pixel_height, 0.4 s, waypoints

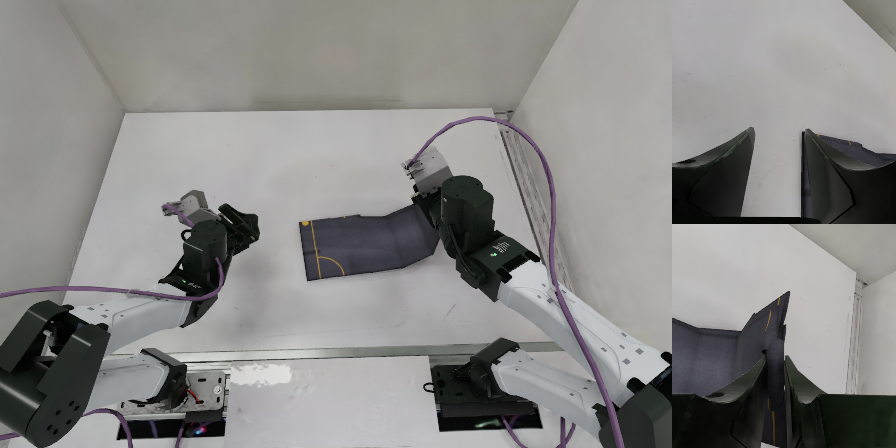R 207 631 443, -9 34 94, 84 -47 25, 12. L -193 741 436, 3 31 95, 81 -57 16, 39. Camera 856, 1 87 50, 100 -1 0

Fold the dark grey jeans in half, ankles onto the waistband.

R416190241506510471488 L221218136484514524500
